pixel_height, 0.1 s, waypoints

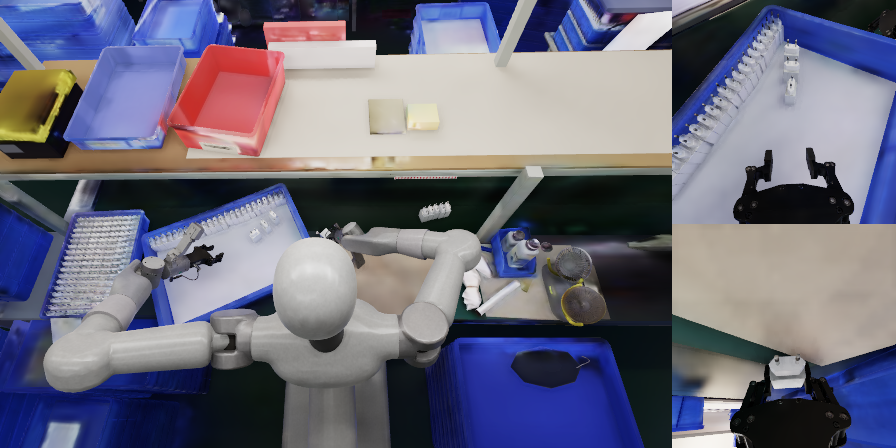R -62 1297 624, -39 83 40, -71 0 -71, 36. L -458 1159 500, 41 71 57, 81 0 -58, 42. Camera 1313, -2 89 46, 100 2 0

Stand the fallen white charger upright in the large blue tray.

R328235030499500501464 L215252153500500500501
